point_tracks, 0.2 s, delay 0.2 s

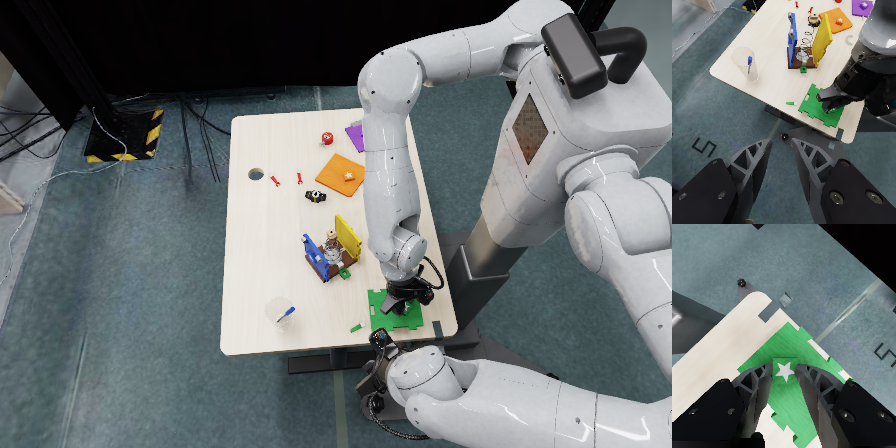R 166 199 1046, 19 63 75, -66 65 -38, 30. L 84 264 834, -18 13 97, 85 -48 22, 24. Camera 1071, 0 -50 -86
0: (399.9, 279.2, 0.957)
1: (409.9, 298.3, 1.056)
2: (397.7, 313.0, 1.037)
10: (399.1, 372.3, 0.717)
11: (388.5, 353.3, 0.839)
12: (369.7, 365.7, 0.829)

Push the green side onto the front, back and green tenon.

0: (396.8, 257.6, 0.924)
1: (403.7, 283.9, 1.017)
2: (398.6, 289.8, 1.010)
10: (399.0, 372.3, 0.717)
11: (388.3, 353.4, 0.839)
12: (369.7, 365.7, 0.829)
